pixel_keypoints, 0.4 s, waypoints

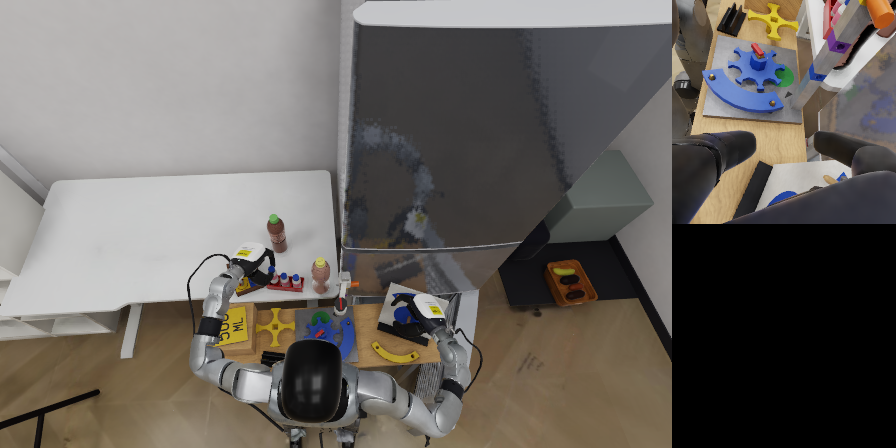R 192 288 1182, -75 21 63, -3 -96 27, 45, tips -19 92 191, -20 151 199, -18 100 111, -38 101 108, -57 105 101. L -214 154 1234, 52 43 74, 12 -89 44, 21, tips 10 102 189, 12 139 193, 12 102 112, 31 108 109, 50 113 101. Camera 1278, 2 -53 -85

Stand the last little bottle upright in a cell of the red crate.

R593630500560651499558616501t500501500i500500500m500500500l500500500 L411550511436563508435571516t500500500i500500500l500500500
